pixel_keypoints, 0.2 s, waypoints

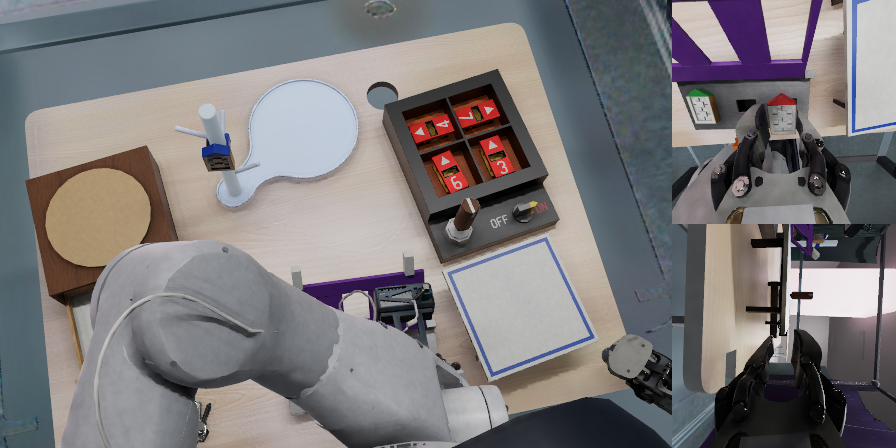R 365 170 963, -81 -52 25, -6 -36 -93, 24. L 99 180 949, -5 -8 100, 99 -13 4, 36. Camera 1029, 0 -32 -95

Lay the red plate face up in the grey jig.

R856771500769696502779685498 L598750501589705500573708502
